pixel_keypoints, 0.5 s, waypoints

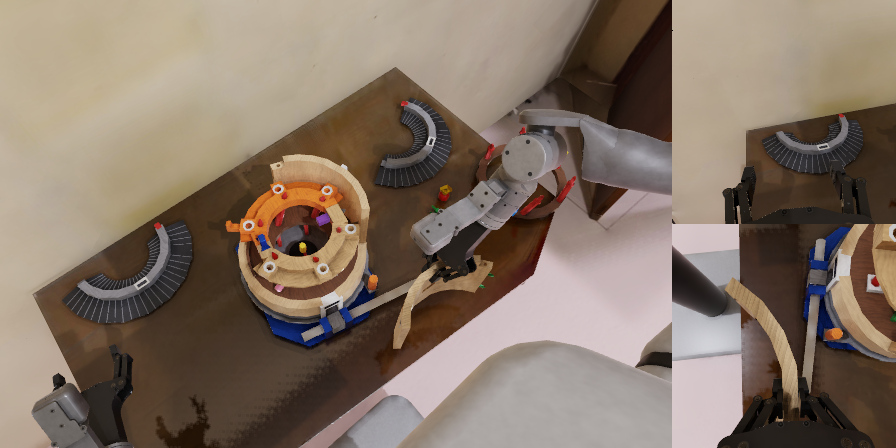R 156 80 783, -41 66 62, -58 -72 38, 13. L -348 201 673, -50 -60 62, 85 -45 26, 72. Camera 901, 0 -48 -88

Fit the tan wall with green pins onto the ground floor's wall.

R521593426496677430486664424 L272825500288687501219740499
